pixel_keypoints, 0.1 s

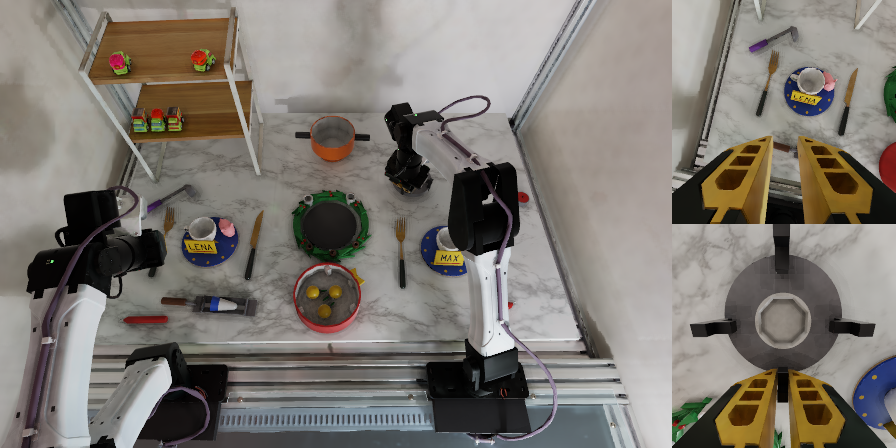R 178 -99 975, 9 37 92, 82 50 -28, 8. L -359 43 722, -11 -5 99, 98 -16 10, 21. Camera 850, 1 -50 -86

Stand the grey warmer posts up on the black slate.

R565410461556444464564449468 L286546500327531500301536500
